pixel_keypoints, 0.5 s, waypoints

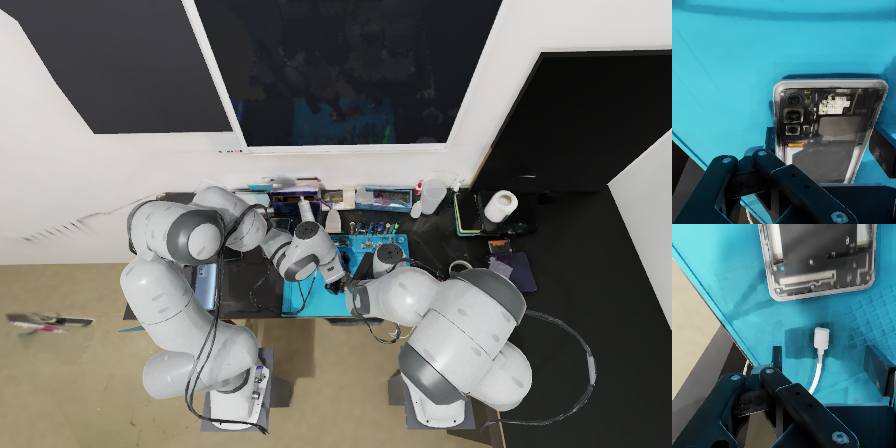R 175 247 1199, 11 50 86, 48 -78 40, 65. L 31 202 1236, 33 54 77, 36 -83 43, 73. Camera 1203, -2 -46 -89

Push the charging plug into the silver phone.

R552590505548619509554598500 L498564503512576496507597510
